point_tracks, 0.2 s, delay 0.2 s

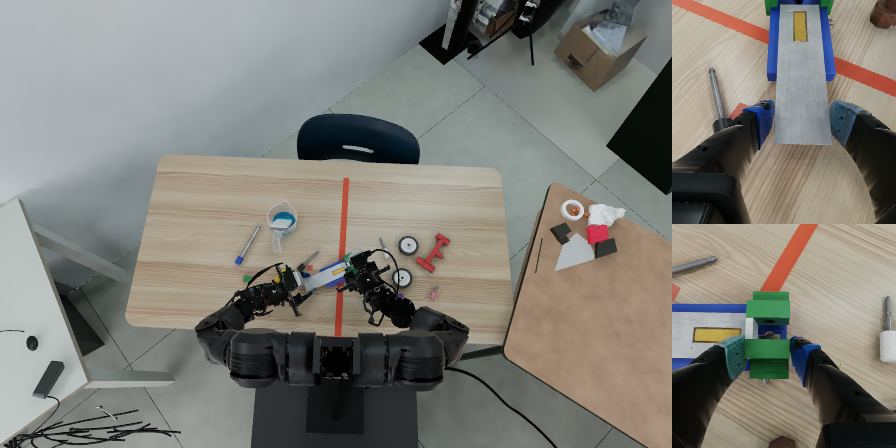R 56 131 1294, -30 -35 89, 91 -40 15, 30. L -79 181 1297, 80 -17 58, 41 86 -31, 40. Camera 1324, -1 -35 -94
0: (369.0, 285.9, 1.188)
1: (347.0, 270.4, 1.290)
2: (361.7, 263.7, 1.298)
10: (275.5, 293.9, 1.228)
11: (313.9, 292.2, 1.288)
12: (306.2, 274.6, 1.306)

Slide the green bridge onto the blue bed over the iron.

0: (364.2, 288.3, 1.185)
1: (346.7, 270.7, 1.290)
2: (352.6, 268.0, 1.293)
10: (275.5, 294.0, 1.228)
11: (311.3, 286.3, 1.294)
12: (308.8, 280.4, 1.300)
